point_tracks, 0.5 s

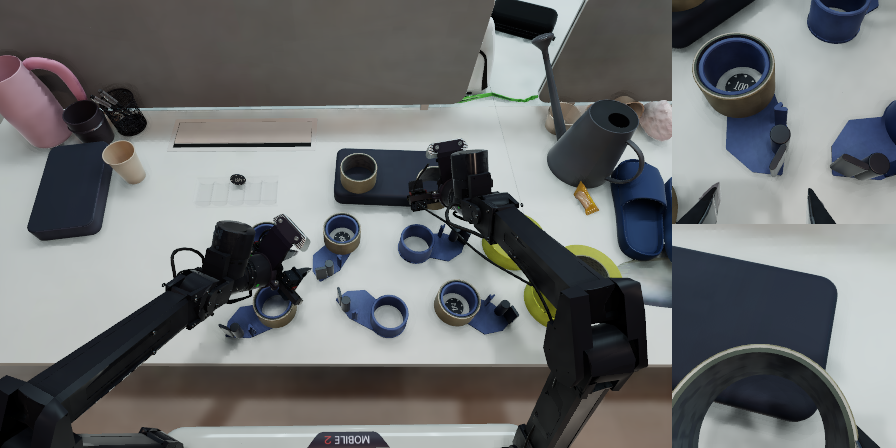R 215 -82 891, -13 -26 96, 98 -17 8, 85. L -72 74 799, 60 -7 80, 63 65 -42, 44. Camera 849, -2 -51 -86
0: (459.9, 196.6, 0.777)
1: (413.2, 189.6, 0.887)
2: (460.4, 181.4, 0.896)
10: (250.6, 272.9, 0.704)
11: (308.7, 274.3, 0.786)
12: (288.7, 251.1, 0.813)

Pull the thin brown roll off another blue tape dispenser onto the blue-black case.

0: (447.5, 179.5, 0.814)
1: (407.2, 174.3, 0.925)
2: (446.4, 167.6, 0.932)
10: (277.7, 276.1, 0.756)
11: (328.8, 275.2, 0.840)
12: (308.8, 254.2, 0.866)
